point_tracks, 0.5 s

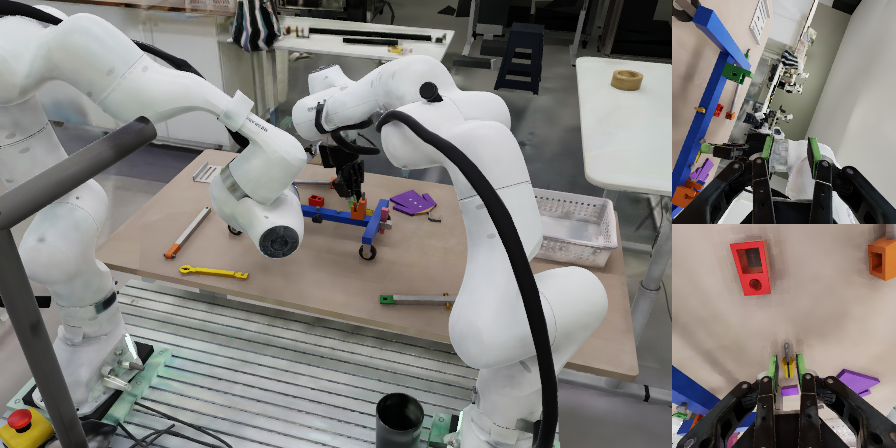R 50 -59 1528, 23 87 43, 46 -49 74, 22. L -132 -126 1297, -12 -46 88, -32 -82 -47, 40. Camera 829, 0 -83 -55
0: (344.9, 157.8, 1.476)
1: (351.7, 204.9, 1.512)
2: (359.0, 197.2, 1.544)
10: (276.7, 188.6, 1.192)
11: (269.9, 153.9, 1.283)
12: (280.2, 177.8, 1.311)

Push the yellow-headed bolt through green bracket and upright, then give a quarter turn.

0: (346.0, 163.3, 1.483)
1: (352.7, 210.0, 1.520)
2: (360.1, 202.1, 1.551)
10: (276.7, 188.6, 1.192)
11: (270.0, 154.0, 1.283)
12: (280.1, 177.6, 1.311)
